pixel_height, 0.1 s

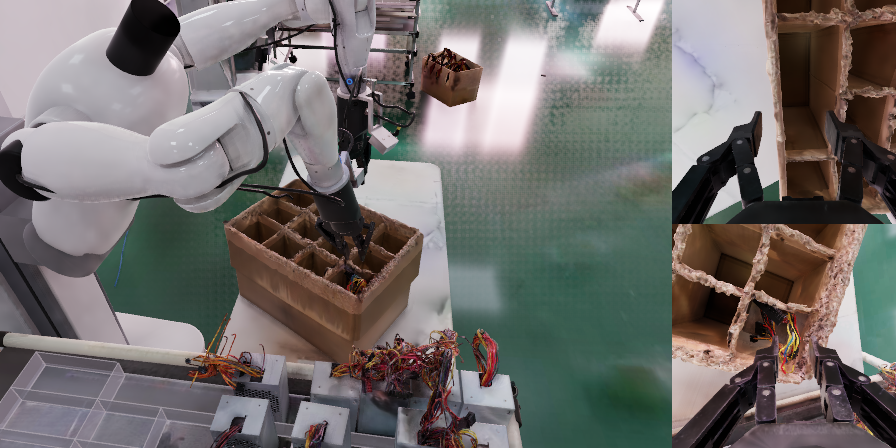R 40 694 725, 23 95 21, 94 -16 -30, 28. L 42 692 970, 2 100 -7, -63 -4 -77, 57. Camera 1029, 0 64 77, 100 0 0

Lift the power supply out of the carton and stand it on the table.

R355256334500500500499 L354187333504497501499
